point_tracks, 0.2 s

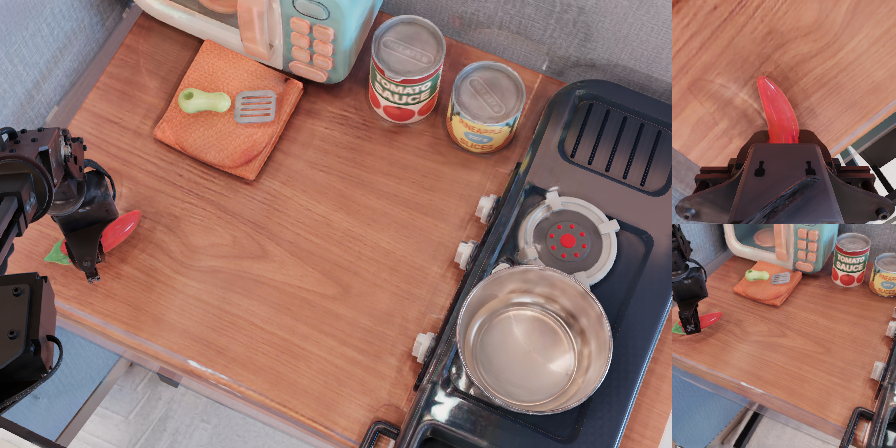R -213 15 885, 0 41 91, 35 85 -38, 21. Camera 854, 0 -39 -92
0: (50.6, 178.2, 0.776)
1: (79.1, 220.6, 0.893)
2: (91.9, 262.3, 0.877)

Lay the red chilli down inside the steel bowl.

0: (46.4, 171.8, 0.763)
1: (79.3, 222.1, 0.878)
2: (85.7, 242.8, 0.871)
